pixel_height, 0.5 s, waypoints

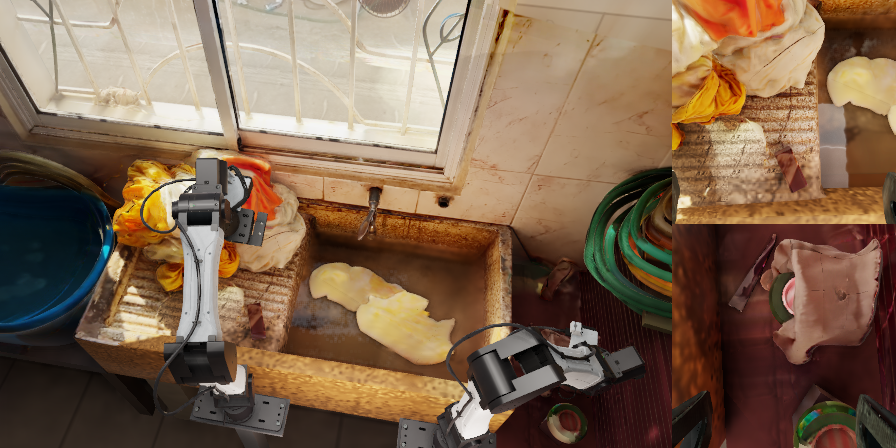R 515 1188 460, 13 87 48, 97 -1 -25, 74. L -205 928 660, 9 88 47, 98 0 -19, 98. Camera 1414, 0 81 58, 100 0 0

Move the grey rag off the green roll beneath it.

R570386150499482499501 L237228486
